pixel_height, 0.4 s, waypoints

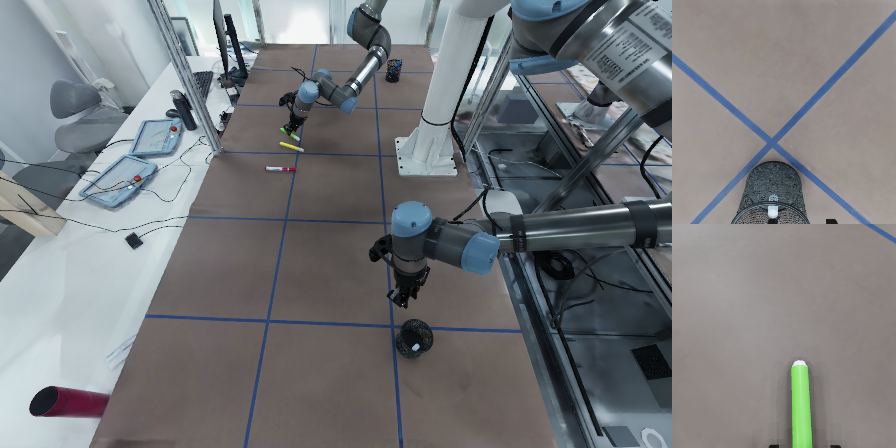R -226 889 1201, -37 87 32, 66 0 75, 36. L 192 741 276, 16 97 -17, 75 -1 66, 34. Camera 923, 0 82 58, 100 0 0

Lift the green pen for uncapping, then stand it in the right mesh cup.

R291133018501500501496 L405287182505501503501
